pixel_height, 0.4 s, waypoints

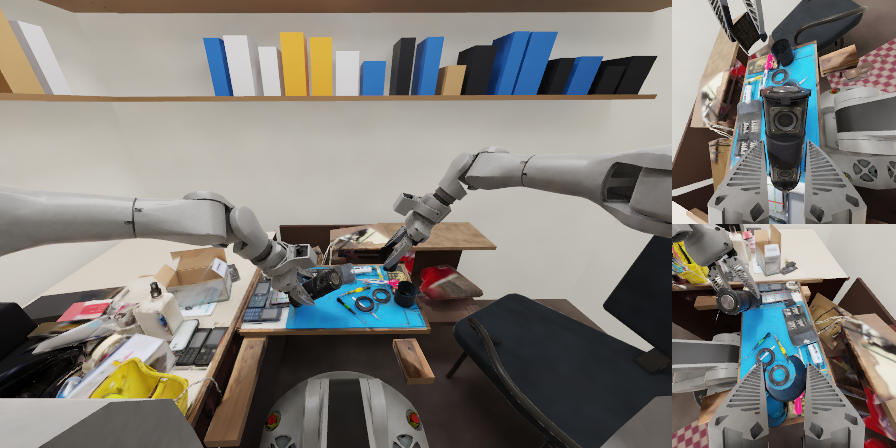R 166 438 615, -51 86 10, 14 -3 99, 74. L -79 498 524, 37 85 38, 6 38 -92, 71. Base. Camera 607, 0 46 89, 100 0 0

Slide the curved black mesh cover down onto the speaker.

R383245215502501494472 L310289113502481475474 B500500500
